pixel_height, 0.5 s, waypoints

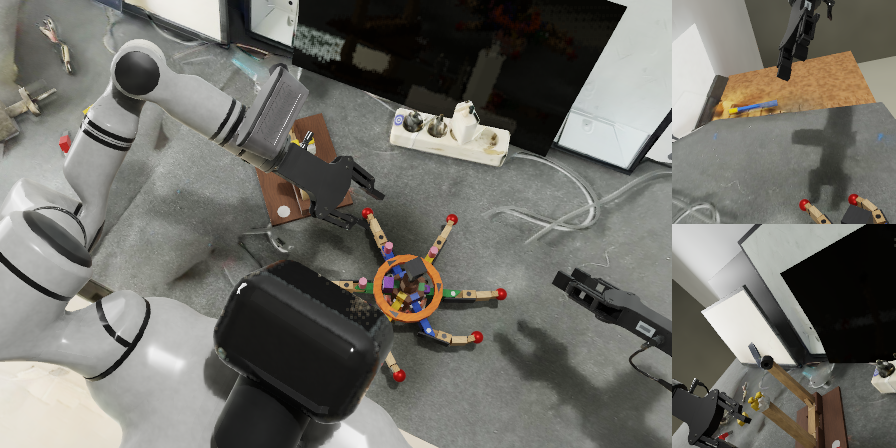R 291 725 220, -65 38 66, 68 67 29, 43. L 40 752 331, 80 54 -27, -45 23 -86, 37. Camera 1013, 0 93 38, 100 0 0

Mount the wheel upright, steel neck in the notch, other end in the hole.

R575281289500500500501 L383271111460490476501
